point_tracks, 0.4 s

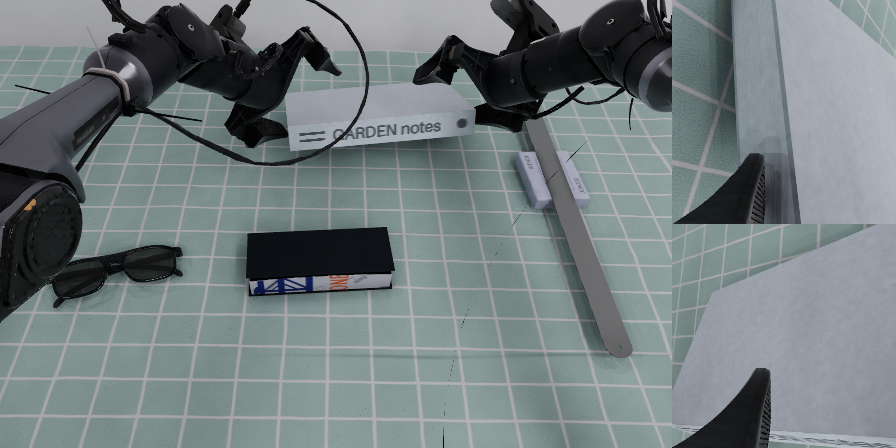R 149 -167 711, -56 0 83, 77 36 53, 100. L -41 -160 702, 54 2 84, 64 -66 -39, 99. Camera 552, 2 -63 -78
0: (531.7, 73.7, 0.612)
1: (419.7, 71.2, 0.680)
2: (481.3, 116.0, 0.743)
10: (238.7, 75.1, 0.601)
11: (333.6, 62.1, 0.678)
12: (275.3, 132.2, 0.726)

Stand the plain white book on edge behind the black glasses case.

0: (522.0, 48.5, 0.530)
1: (396.6, 45.2, 0.598)
2: (467.2, 100.7, 0.660)
10: (189.3, 39.9, 0.516)
11: (308.3, 32.1, 0.589)
12: (243.7, 114.0, 0.638)
